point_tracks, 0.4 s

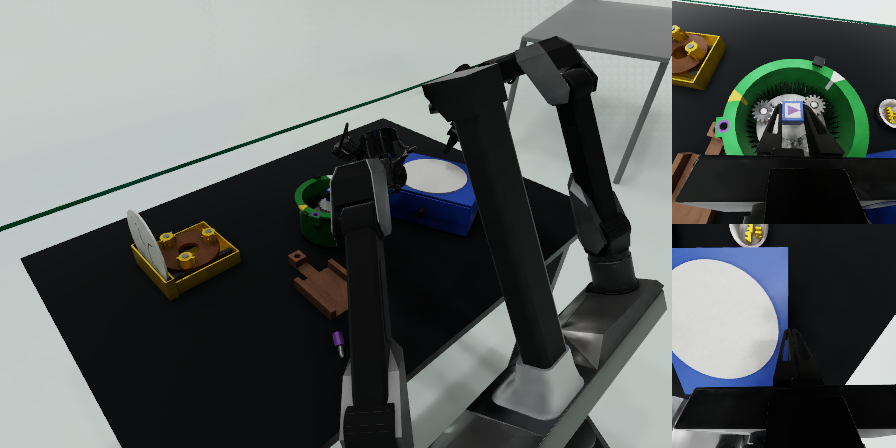R 292 -196 1239, -37 62 69, 45 -54 72, 0. L -6 -75 1100, -69 14 71, 60 -45 66, 24. Camera 694, 0 -81 -59
0: (472.6, 114.1, 1.156)
1: (445.6, 151.3, 1.232)
2: (447.7, 148.1, 1.246)
10: (371.3, 181.5, 1.015)
11: (339.0, 188.4, 1.115)
12: (327.6, 196.0, 1.086)

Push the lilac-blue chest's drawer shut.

0: (472.6, 114.0, 1.156)
1: (445.7, 151.3, 1.232)
2: (447.8, 148.1, 1.246)
10: (372.4, 181.7, 1.018)
11: (336.8, 191.0, 1.110)
12: (331.8, 194.5, 1.096)
